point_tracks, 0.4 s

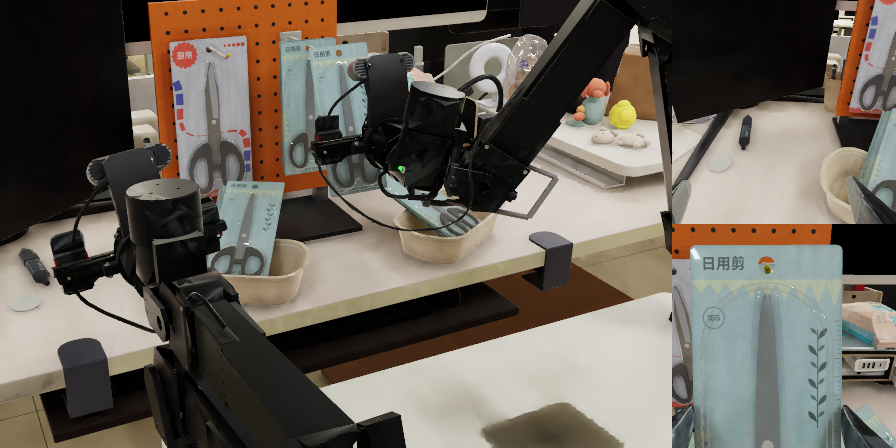R 20 -132 1074, -41 -42 81, 91 -17 38, 79. L -221 5 895, -45 -29 84, 88 -27 39, 89. Camera 517, 0 -92 -40
0: (396.6, 152.3, 0.977)
1: (315.5, 123.6, 1.056)
2: (387.1, 114.0, 1.093)
10: (156.5, 266.1, 0.794)
11: (174.6, 214.7, 0.916)
12: (72.3, 242.7, 0.874)

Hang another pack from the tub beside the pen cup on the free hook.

0: (388.2, 151.3, 0.995)
1: (312.6, 122.8, 1.075)
2: (375.4, 114.2, 1.109)
10: (156.5, 266.0, 0.794)
11: (174.6, 214.6, 0.916)
12: (72.2, 242.5, 0.874)
